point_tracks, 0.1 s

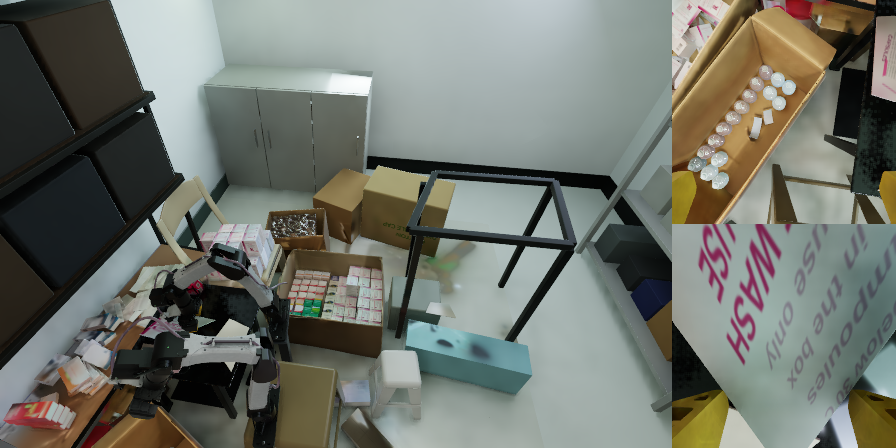R -568 394 1396, 8 74 67, -12 -66 74, 63. L -508 456 940, -47 64 60, -1 -68 73, 94. Camera 1300, 0 -74 -67
0: (185.3, 303.6, 1.316)
1: (194.3, 330.0, 1.366)
2: (198.0, 312.4, 1.427)
10: (157.6, 374.1, 0.868)
11: (158.1, 370.1, 0.982)
12: (142.1, 413.5, 0.899)

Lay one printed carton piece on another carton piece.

0: (176.6, 309.8, 1.278)
1: (185.2, 336.1, 1.330)
2: (188.7, 319.1, 1.387)
10: (157.5, 374.0, 0.868)
11: (158.1, 370.1, 0.982)
12: (142.0, 413.5, 0.899)
